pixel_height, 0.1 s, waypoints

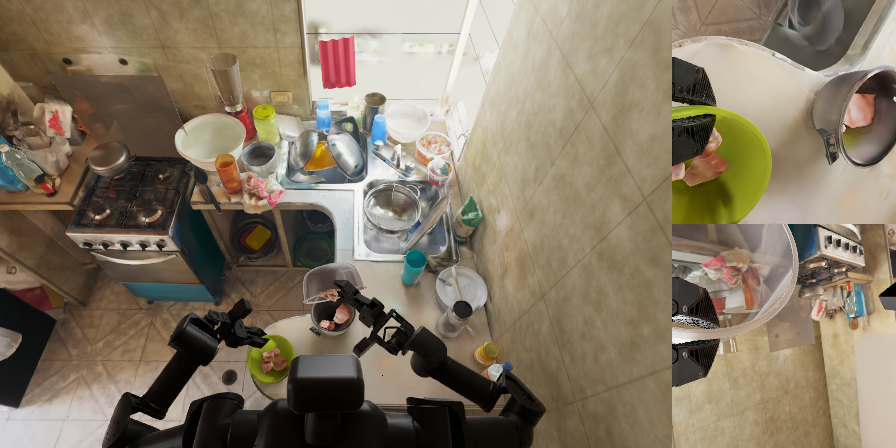R -9 1088 526, -74 -4 68, 11 -99 6, 9. L -259 1323 426, 60 80 10, 42 -21 -89, 6. Camera 1411, -1 82 57, 100 1 0

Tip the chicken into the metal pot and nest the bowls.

R339292310511500502491 L266340088500500500494
